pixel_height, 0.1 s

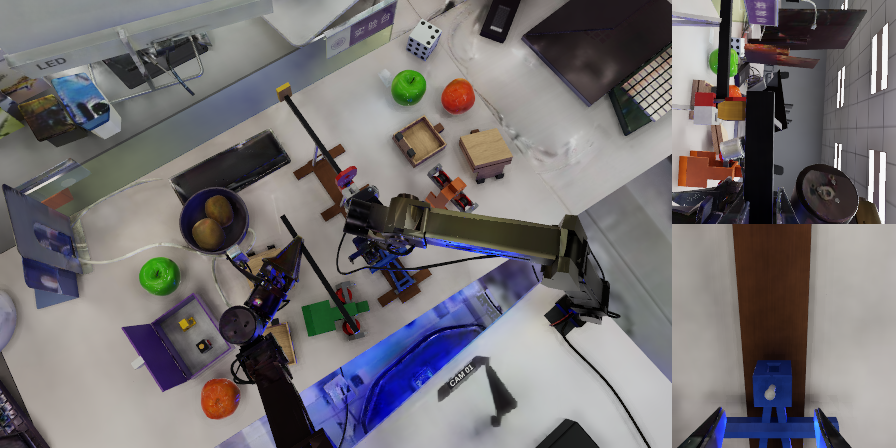R 103 993 199, -5 100 7, 83 0 55, 44. L -62 873 174, 47 3 88, -4 -100 5, 14. Camera 1062, 1 97 23, 100 -1 0

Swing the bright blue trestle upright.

R381243062500500500501 L297243189500500500486
